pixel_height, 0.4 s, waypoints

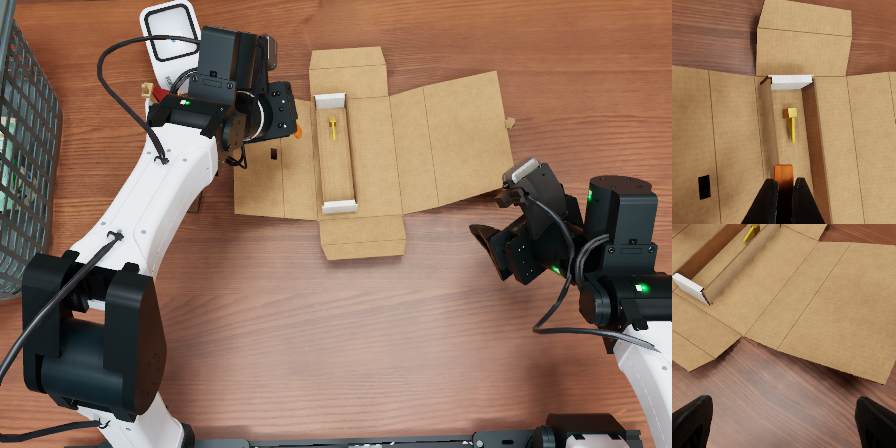R 206 748 267, -44 67 59, 80 0 60, 69. L -71 758 424, 36 79 50, 92 -39 -4, 8. Camera 901, 0 95 32, 100 0 0

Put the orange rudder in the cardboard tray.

R499217153500500500499 L325108097481496475496
